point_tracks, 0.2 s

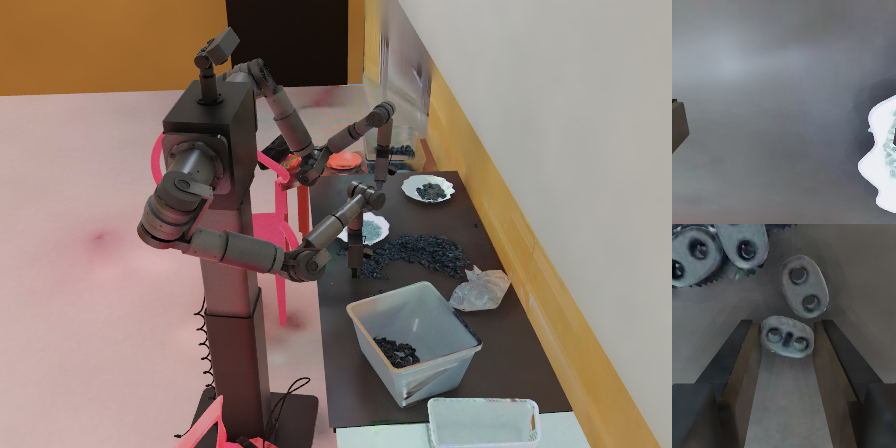R 58 150 2045, 0 83 56, 0 56 -83, 19. L 153 -130 2304, -5 82 57, -10 56 -82, 80. Camera 1294, 0 -83 -56
0: (354.9, 240.7, 1.978)
1: (354.2, 267.9, 2.061)
2: (354.6, 275.7, 2.029)
10: (382.2, 157.4, 2.236)
11: (378.6, 194.7, 2.263)
12: (379.9, 180.0, 2.345)

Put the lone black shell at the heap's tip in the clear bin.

0: (355.1, 240.8, 1.978)
1: (354.5, 268.8, 2.058)
2: (354.7, 274.8, 2.033)
